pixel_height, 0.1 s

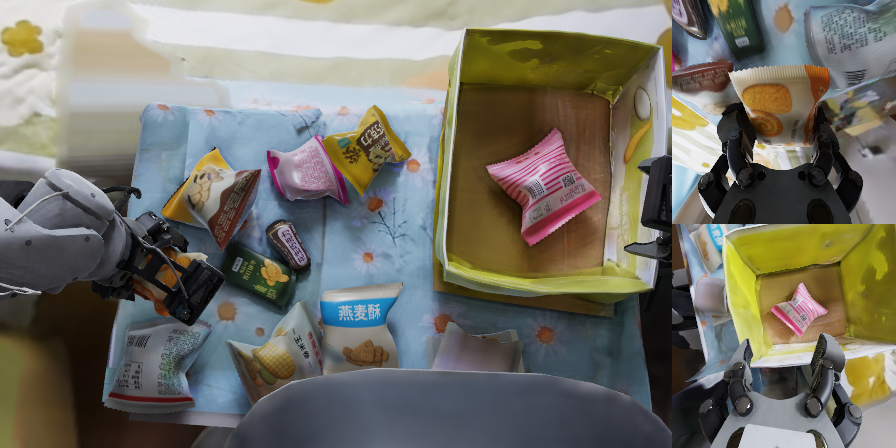R 337 867 157, -62 76 16, 25 0 97, 86. L -232 974 108, 14 99 -2, -56 6 -82, 78. Camera 1054, 0 99 16, 100 0 0

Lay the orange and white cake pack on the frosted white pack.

R638210187 L146263104500500500497
